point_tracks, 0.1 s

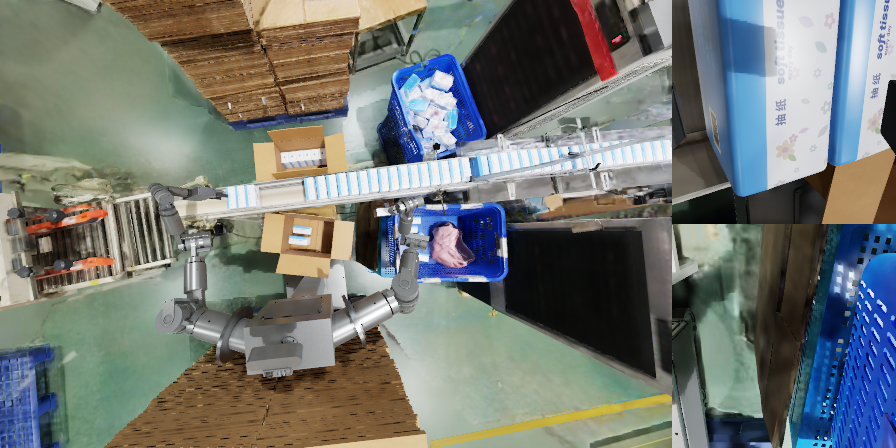R 302 -67 1224, -2 3 100, 99 -11 3, 77. L -673 -160 1140, 48 -1 88, 87 -10 -48, 66. Camera 1592, 0 -4 -100
0: (389.2, 211.6, 1.104)
1: (376.0, 214.2, 1.223)
2: (391.0, 212.6, 1.226)
10: (199.9, 194.4, 1.035)
11: (226.5, 195.8, 1.120)
12: (218.1, 198.2, 1.161)

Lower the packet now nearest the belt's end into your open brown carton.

0: (389.2, 211.7, 1.104)
1: (376.0, 214.2, 1.223)
2: (391.0, 212.6, 1.226)
10: (200.0, 194.4, 1.035)
11: (226.7, 195.7, 1.119)
12: (218.0, 198.2, 1.162)
